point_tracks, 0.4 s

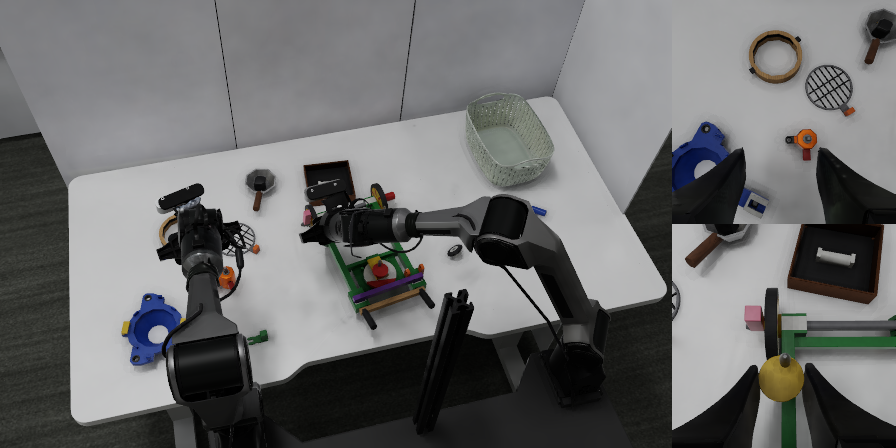R -18 3 1399, -25 -1 97, 92 -31 24, 28. L -245 37 1242, -20 15 97, 91 -34 24, 46. Camera 1231, 0 -58 -81
0: (342.7, 226.6, 1.283)
1: (316.0, 229.4, 1.393)
2: (338.0, 222.1, 1.405)
10: (199.7, 236.4, 1.125)
11: (216.3, 238.5, 1.250)
12: (181.0, 251.5, 1.233)

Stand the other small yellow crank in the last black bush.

0: (342.3, 226.1, 1.287)
1: (323.3, 228.8, 1.401)
2: (332.5, 225.9, 1.406)
10: (199.7, 236.4, 1.126)
11: (216.5, 238.5, 1.250)
12: (180.6, 251.6, 1.233)
